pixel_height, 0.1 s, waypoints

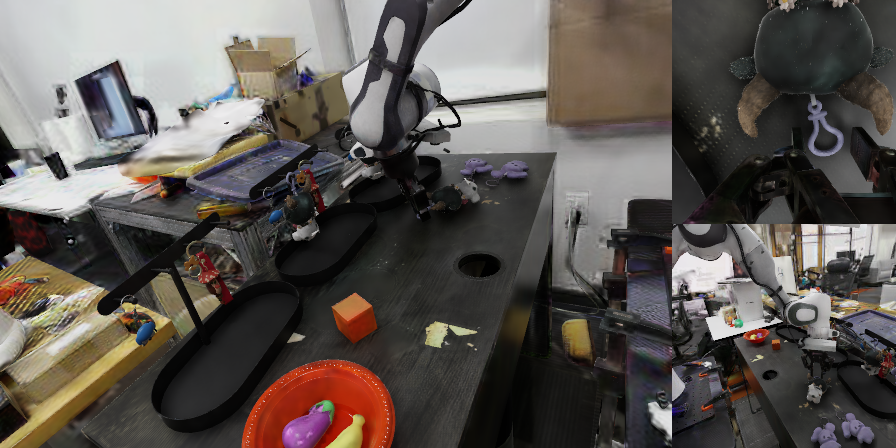R 97 433 799, 23 97 4, 18 0 -98, 40. Camera 449, -11 46 88, 97 22 0

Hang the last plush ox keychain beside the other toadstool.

R421212016500500501500
